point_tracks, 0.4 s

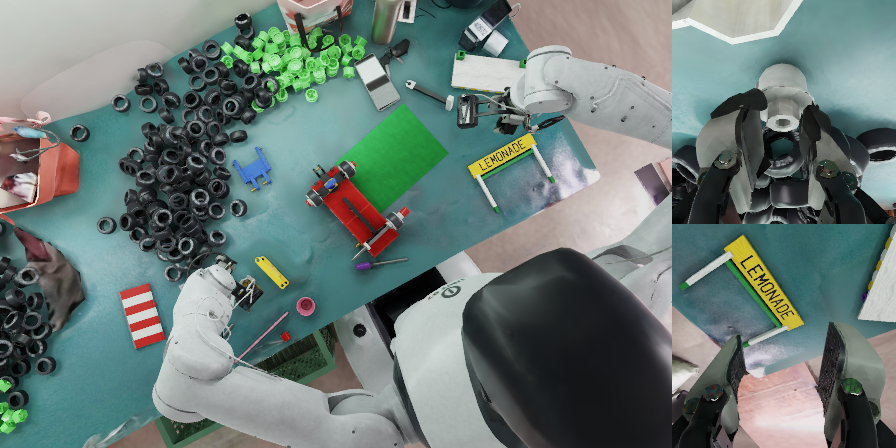R 380 -246 1017, -1 4 100, 3 -100 4, 50. L -324 126 1219, -16 -9 98, -67 74 -4, 20. Camera 1265, 0 -4 -100
0: (520.3, 102.4, 0.898)
1: (498.1, 133.7, 1.016)
2: (498.6, 104.2, 1.019)
10: (215.6, 278.0, 1.101)
11: (215.5, 274.2, 1.219)
12: (225.4, 263.5, 1.220)

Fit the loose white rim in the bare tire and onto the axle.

0: (520.3, 102.3, 0.898)
1: (498.1, 133.7, 1.016)
2: (498.6, 104.2, 1.019)
10: (210.3, 285.2, 1.060)
11: (213.4, 277.7, 1.178)
12: (218.3, 272.1, 1.178)
